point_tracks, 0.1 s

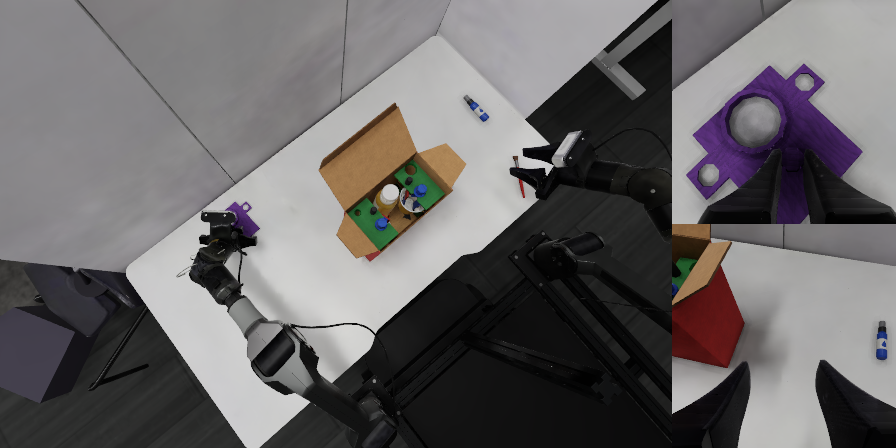R 407 -134 731, -62 -31 72, 60 -78 17, 48. L -276 18 933, 2 -33 94, 100 3 -1, 15. Camera 948, 1 -20 -98
0: (586.8, 173.6, 0.645)
1: (515.1, 174.0, 0.725)
2: (530.7, 150.6, 0.737)
10: (222.0, 247.5, 0.819)
11: (242.9, 230.7, 0.932)
12: (230.2, 230.2, 0.933)

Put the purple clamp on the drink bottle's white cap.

0: (586.2, 173.7, 0.644)
1: (514.3, 174.6, 0.723)
2: (529.2, 151.0, 0.735)
10: (221.7, 247.5, 0.815)
11: (240.0, 230.5, 0.928)
12: (232.7, 230.2, 0.929)
